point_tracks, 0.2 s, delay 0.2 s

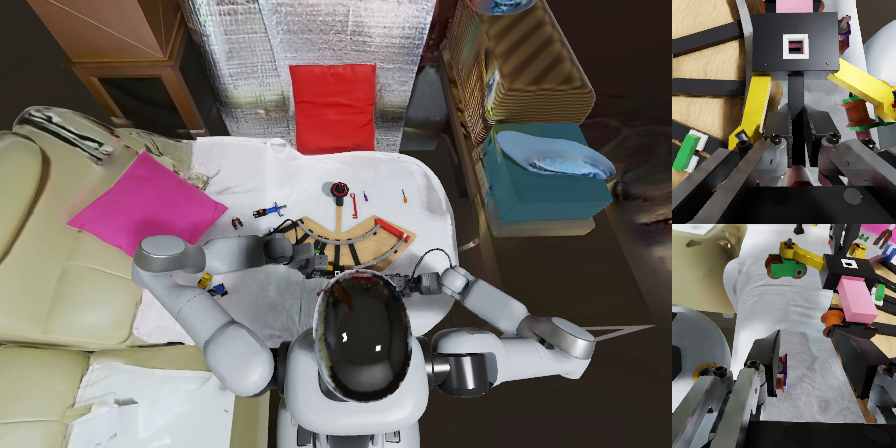R 133 237 1274, -87 17 46, -1 -94 33, 45. L -40 191 1318, 50 40 77, 2 88 -47, 12. Camera 1396, -1 -47 -88
0: (403.9, 286.2, 1.219)
1: (372.7, 297.9, 1.264)
2: (372.0, 280.1, 1.285)
10: (307.4, 265.0, 1.226)
11: (325.4, 278.8, 1.310)
12: (325.4, 270.7, 1.325)

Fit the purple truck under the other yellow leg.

0: (403.8, 293.5, 1.277)
1: (373.4, 304.1, 1.318)
2: (372.8, 286.6, 1.339)
10: (307.3, 265.0, 1.226)
11: (325.3, 277.3, 1.313)
12: (325.3, 272.2, 1.322)
